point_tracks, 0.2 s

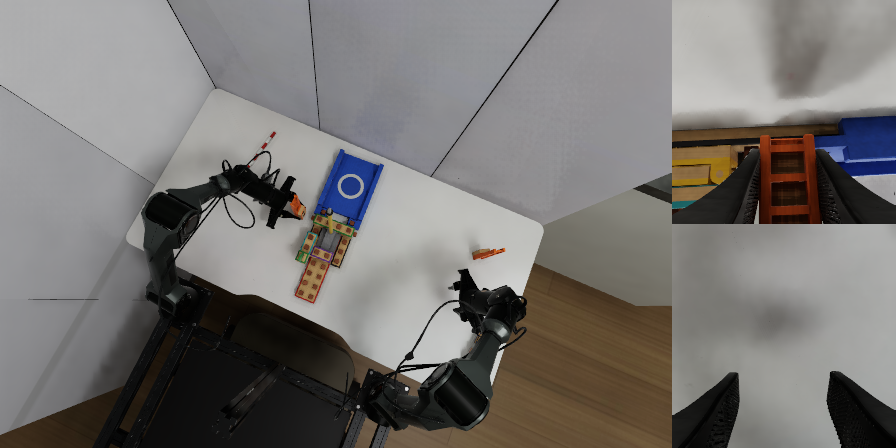R 333 206 1027, -20 13 97, 19 98 -9, 53. L -116 -37 1139, 66 38 65, 38 -91 16, 31. Camera 1151, 0 -22 -97
0: (481.3, 301.9, 0.910)
1: (453.4, 285.4, 1.030)
2: (459.2, 311.8, 1.024)
10: (268.0, 194.9, 1.061)
11: (301.6, 204.3, 1.143)
12: (295.0, 219.5, 1.135)

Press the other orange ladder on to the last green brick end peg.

0: (489.9, 302.7, 0.911)
1: (464.8, 277.7, 1.027)
2: (459.2, 304.5, 1.028)
10: (268.0, 195.2, 1.061)
11: (299.6, 209.7, 1.140)
12: (297.0, 215.6, 1.136)
